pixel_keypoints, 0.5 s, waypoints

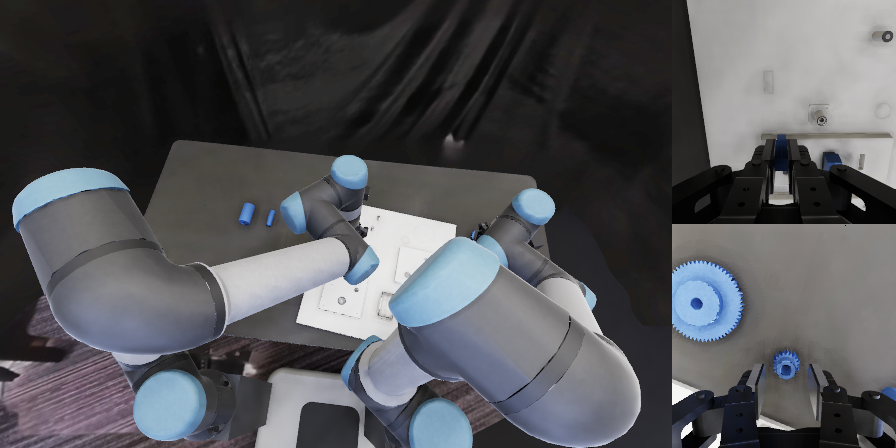R 391 90 966, -1 44 90, 20 88 -43, 31. L 17 45 968, -4 54 84, 97 21 -9, 9. Camera 951, 2 -44 -90

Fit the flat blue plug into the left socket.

R661523500640539498645560502 L509485506509524505502521504
